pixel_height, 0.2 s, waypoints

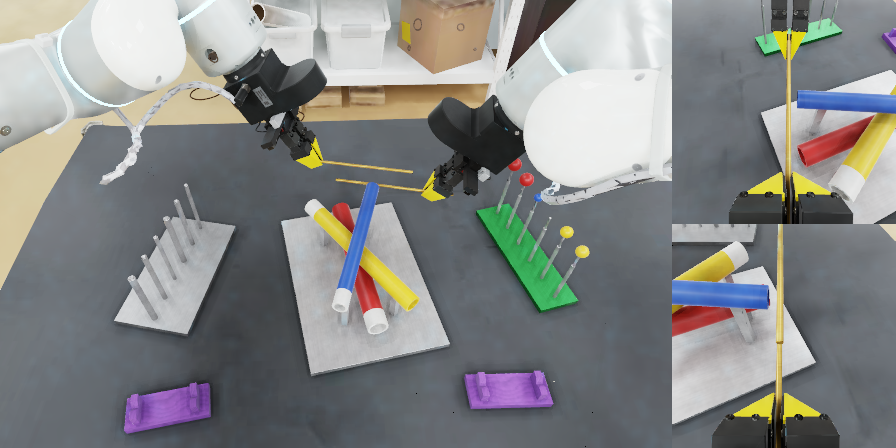R 141 508 506, -50 86 9, 19 1 98, 3. L -41 471 541, 49 87 -9, -18 0 -98, 4. Camera 592, -1 75 66, 100 1 0

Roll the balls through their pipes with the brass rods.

R433192084500500500497 L316158116501500500496
